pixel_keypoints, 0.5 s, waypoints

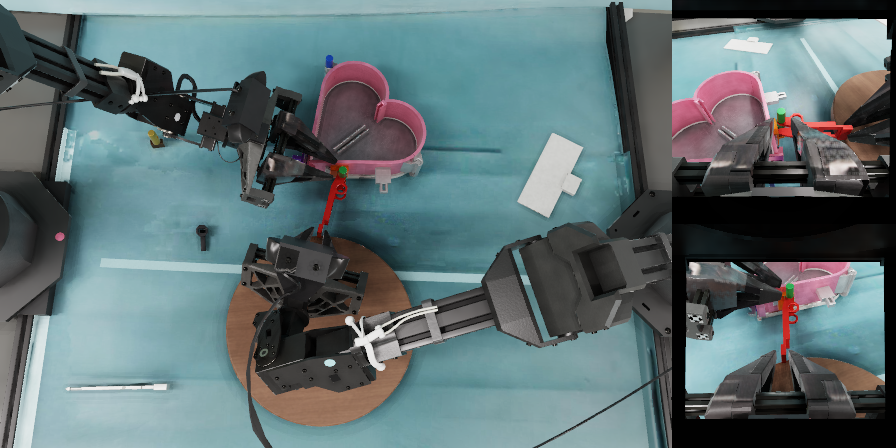R -25 15 794, 19 -69 70, 97 25 -2, 14. L -12 -76 797, 93 29 24, -23 94 -25, 19. Camera 815, 4 -27 -96

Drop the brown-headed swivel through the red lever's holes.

R458647481468532483490540483 L351334481437403481446356482
